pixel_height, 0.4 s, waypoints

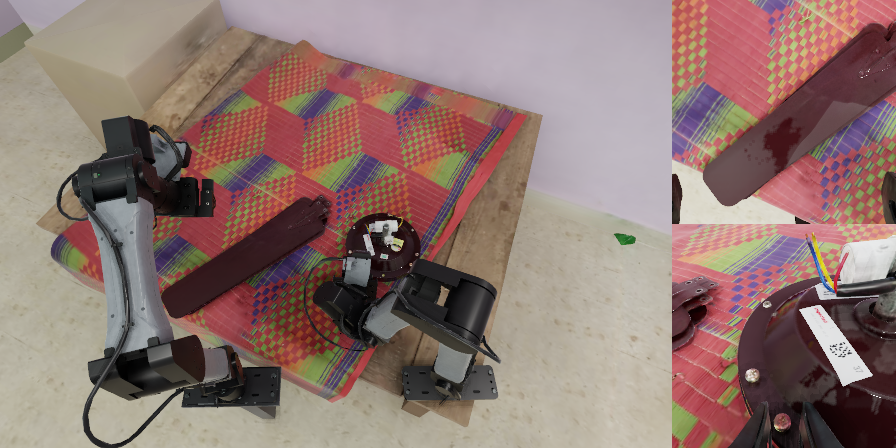R 31 862 422, 9 34 94, 100 0 -9, 17. L -302 598 427, -1 88 48, 100 1 1, 98. Camera 923, -2 85 53, 100 2 0

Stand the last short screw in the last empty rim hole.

R372239157489497504499 L227196281491552493424
